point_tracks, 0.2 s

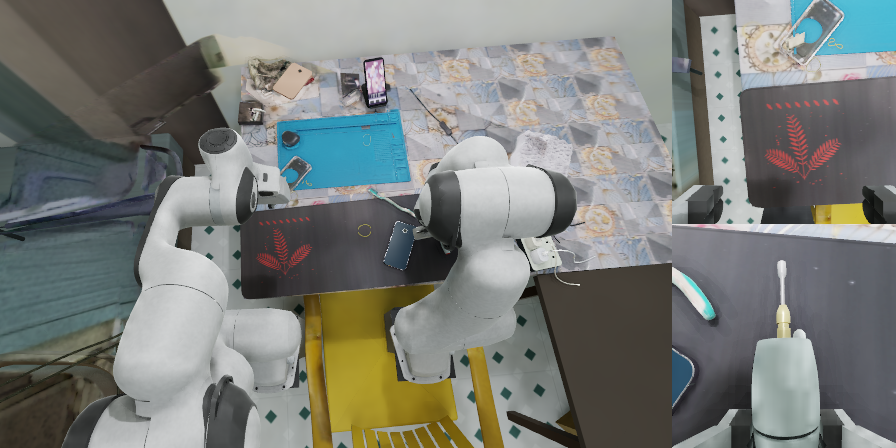R 340 20 1117, -1 14 99, 98 -20 4, 32. L -214 -49 886, 0 37 93, 100 -3 1, 78. Camera 1106, -2 -33 -95
0: (453.0, 225.0, 0.998)
1: (432.3, 231.7, 1.116)
2: (447.8, 228.5, 1.118)
10: (241.5, 182.7, 0.775)
11: (272.4, 204.4, 0.887)
12: (234.7, 205.5, 0.886)

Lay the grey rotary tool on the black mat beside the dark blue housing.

0: (452.5, 226.7, 1.006)
1: (432.2, 232.7, 1.124)
2: (446.2, 229.8, 1.127)
10: (241.4, 182.7, 0.775)
11: (272.4, 204.5, 0.887)
12: (234.7, 205.5, 0.886)
